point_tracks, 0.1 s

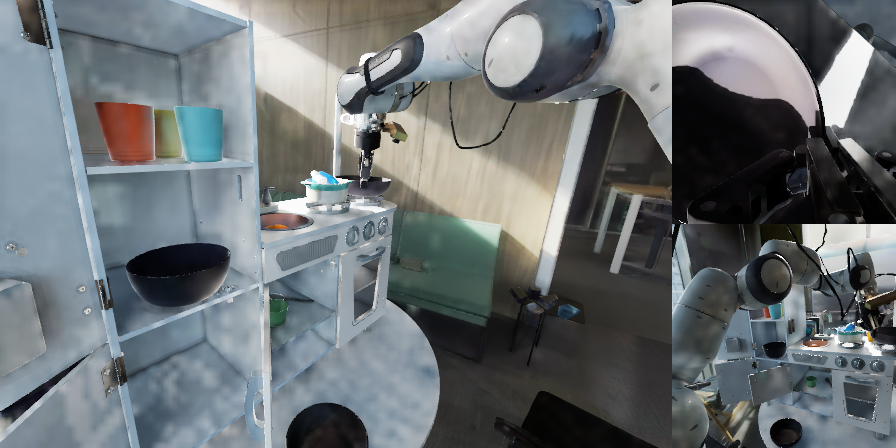R 86 -123 898, -3 87 49, -7 49 -87, 5. Camera 643, 4 -96 -27
0: (367.1, 144.7, 0.839)
1: (364.0, 182.5, 0.909)
2: (364.1, 185.5, 0.887)

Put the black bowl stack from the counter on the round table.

0: (367.1, 144.7, 0.837)
1: (364.1, 183.0, 0.904)
2: (364.2, 185.4, 0.887)
